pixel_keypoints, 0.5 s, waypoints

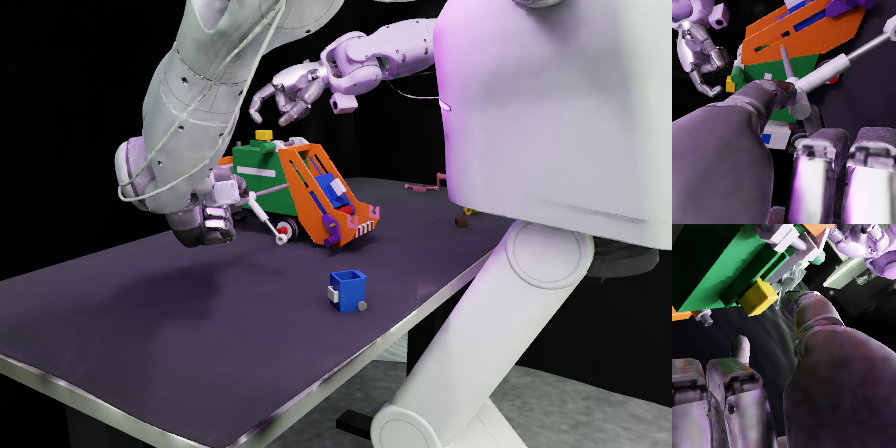R -123 -198 1201, -36 84 -40, 86 13 -50, 44, tips -43 -68 202, -39 -120 200, -18 -75 99, 1 -78 91, 19 -87 80. L -148 -37 966, 68 -5 73, -46 75 49, 14, tips -40 84 194, -39 106 194, -17 75 101, 3 76 93, 21 82 84. Camera 338, 0 -97 -26

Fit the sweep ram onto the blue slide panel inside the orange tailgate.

R461278500423346501451348499t500499500i500501500 L345469511409474507414459514t500500500i500500500
